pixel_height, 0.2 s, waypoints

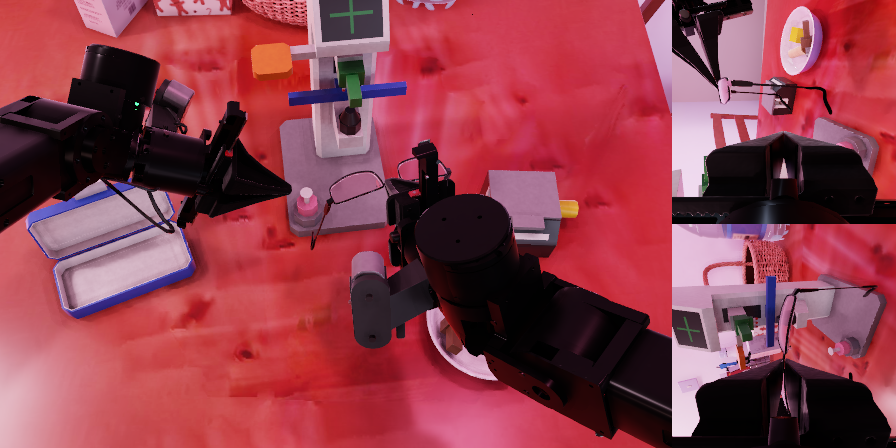R 55 506 320, -32 40 86, 10 92 -38, 2. L -56 553 347, 89 45 4, -44 89 -13, 0. Camera 711, 0 88 48, 100 0 0

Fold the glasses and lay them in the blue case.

R390196206499486502498 L288216136497514495500
